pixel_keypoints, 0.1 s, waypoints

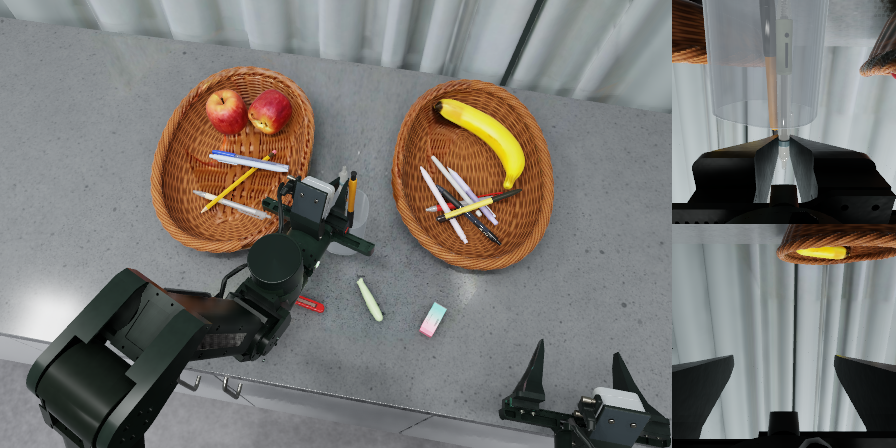R 281 154 593, 18 -86 47, -98 -16 7, 84. L 8 -56 739, 46 -78 42, -89 -39 24, 10. Camera 775, 1 -43 -90

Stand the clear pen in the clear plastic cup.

L465543500493435502519450498
